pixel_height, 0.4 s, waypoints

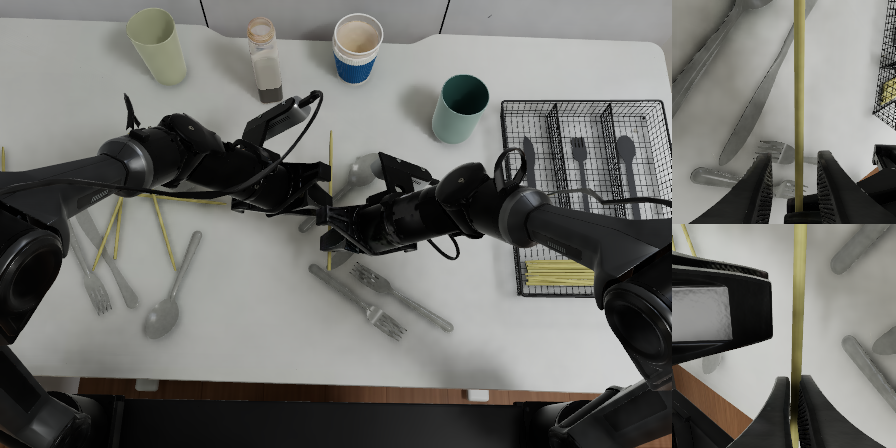R 10 740 237, -67 74 1, 74 67 -1, 3. L -11 727 286, 68 73 0, 73 -68 0, 22. Camera 845, 2 94 33, 100 -2 0

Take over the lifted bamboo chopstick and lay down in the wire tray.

R382248103488529490497 L273194126502503511501
